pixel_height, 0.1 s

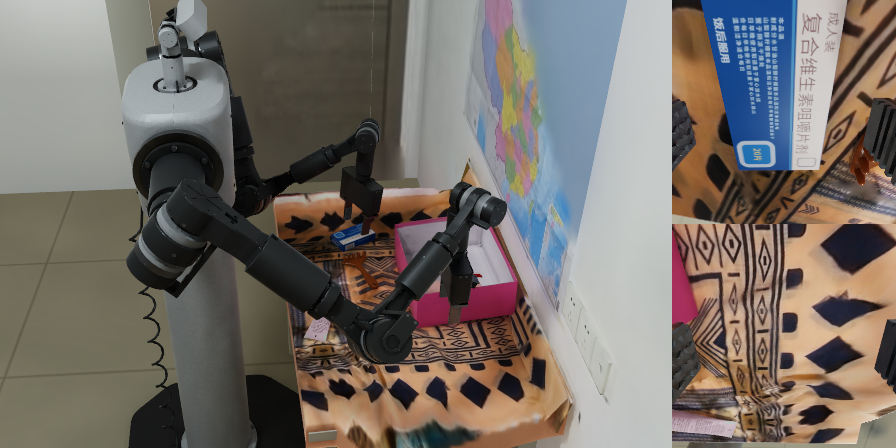R 248 1128 1336, 0 100 0, 11 0 -99, 80. L 57 1250 1831, -11 99 -8, 55 -1 -84, 80. Camera 1310, 0 56 83, 100 0 0

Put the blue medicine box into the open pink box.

R450307182500500500500 L355226052500499501500
